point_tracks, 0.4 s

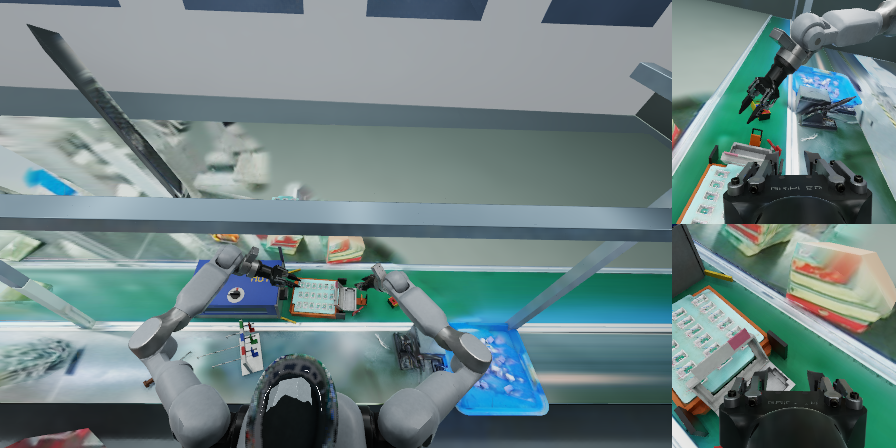R 112 285 1370, -42 16 89, 77 -45 45, 48. L -157 246 1170, 86 38 34, 5 60 -80, 31. Camera 1348, 3 -66 -75
0: (372.1, 282.7, 1.263)
1: (353.8, 285.9, 1.355)
2: (363.9, 278.4, 1.385)
10: (271.4, 273.7, 1.129)
11: (298.0, 287.7, 1.149)
12: (298.7, 278.3, 1.191)

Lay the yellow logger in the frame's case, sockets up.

0: (379.6, 289.8, 1.246)
1: (363.0, 287.0, 1.354)
2: (377.3, 284.8, 1.371)
10: (271.4, 273.8, 1.129)
11: (298.0, 287.8, 1.149)
12: (298.6, 278.3, 1.191)
